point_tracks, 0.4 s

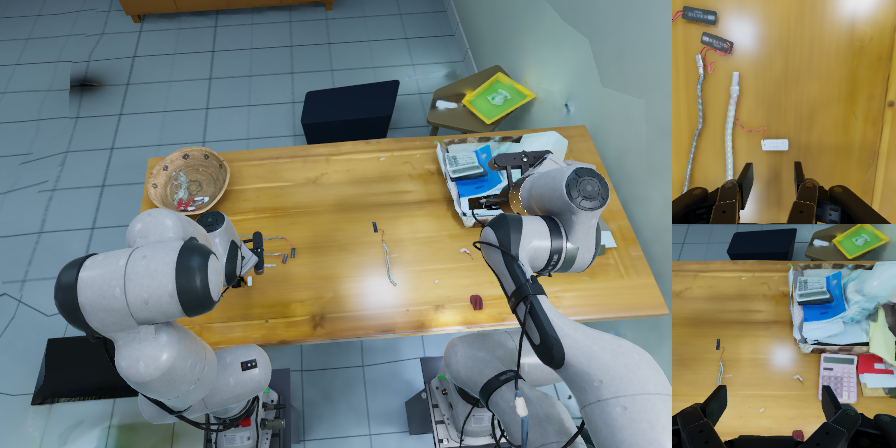R 375 -50 968, -3 0 100, 100 -7 3, 89. L -291 162 1255, 2 48 88, 13 87 -48, 43. Camera 1227, -2 -48 -88
0: (516.3, 199.9, 0.848)
1: (470.1, 204.8, 0.966)
2: (515.1, 201.5, 0.969)
10: (233.0, 260.5, 1.150)
11: (242.5, 285.6, 1.240)
12: (242.0, 266.8, 1.270)

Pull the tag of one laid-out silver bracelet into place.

10: (238.0, 262.4, 1.166)
11: (247.1, 287.0, 1.256)
12: (246.3, 268.4, 1.286)
